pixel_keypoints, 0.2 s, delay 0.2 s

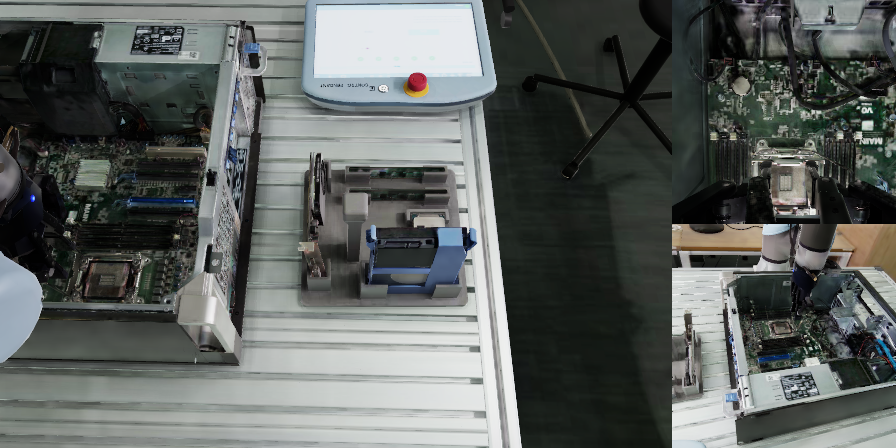R -335 41 703, 0 46 89, 3 -89 46, 30. Camera 734, -1 -46 -89

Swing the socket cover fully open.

R169480503215577504224526501
